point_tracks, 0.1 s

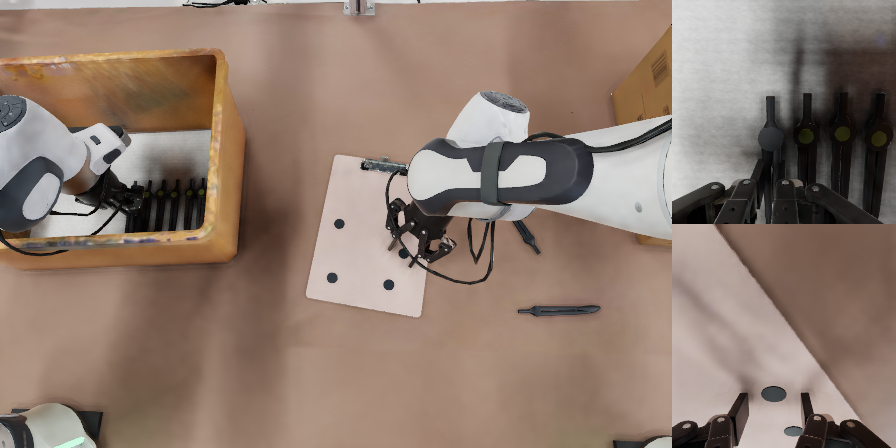R 130 57 861, -28 65 71, 75 61 -26, 48. L -422 -30 919, 6 33 94, 100 -4 -5, 13. Camera 853, -6 -33 -94
0: (430.6, 211.9, 0.776)
1: (390.0, 242.5, 0.870)
2: (417.6, 264.7, 0.852)
10: (96.8, 184.8, 0.806)
11: (137.6, 208.8, 0.918)
12: (122.0, 209.5, 0.919)

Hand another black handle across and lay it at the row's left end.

0: (431.5, 211.8, 0.774)
1: (390.8, 242.5, 0.869)
2: (418.5, 264.7, 0.851)
10: (96.4, 185.0, 0.805)
11: (134.2, 209.1, 0.918)
12: (124.7, 209.5, 0.919)
